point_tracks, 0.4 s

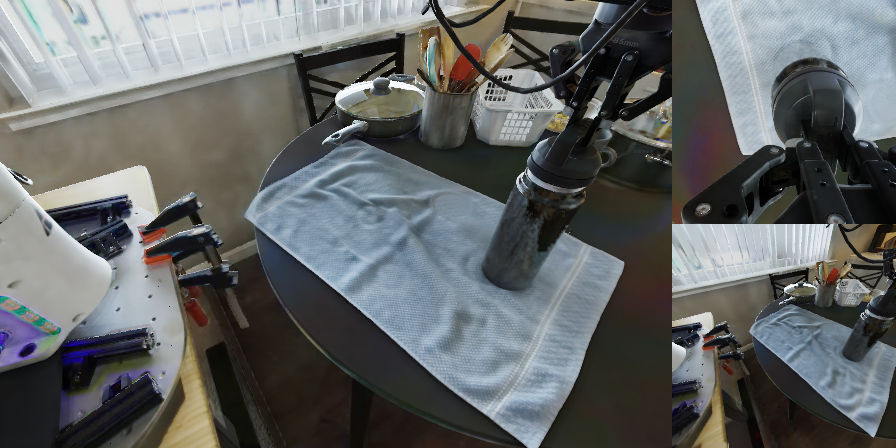R 295 -111 391, 4 72 69, -57 -55 61, 20. Camera 483, -4 -72 -69
0: (642.2, 15.5, 0.308)
1: (598.7, 138.1, 0.379)
2: (564.6, 125.5, 0.403)

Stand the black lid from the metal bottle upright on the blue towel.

0: (622.9, -42.0, 0.277)
1: (570.5, 100.2, 0.354)
2: (552.5, 94.6, 0.366)
